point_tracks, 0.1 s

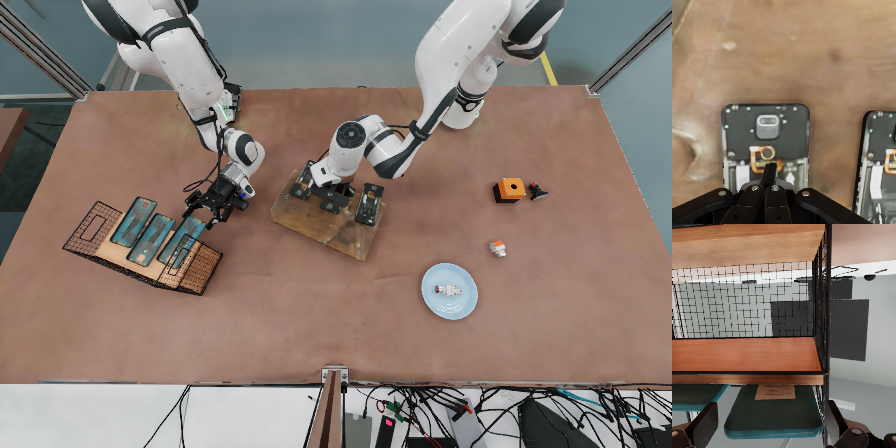R -445 -1 836, -43 80 -42, 90 38 -19, 89. L -6 -106 953, -13 29 95, -92 -40 0, 0. Camera 934, -2 -35 -94
0: (218.3, 195.0, 0.886)
1: (181.4, 217.3, 0.846)
2: (209.1, 230.5, 0.826)
10: (339.1, 179.8, 0.839)
11: (331.8, 193.5, 0.953)
12: (337.0, 195.8, 0.953)

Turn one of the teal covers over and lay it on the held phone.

0: (218.9, 196.8, 0.888)
1: (181.8, 218.8, 0.847)
2: (209.7, 232.4, 0.829)
10: (339.1, 180.2, 0.843)
11: (331.9, 193.8, 0.957)
12: (337.0, 196.1, 0.957)
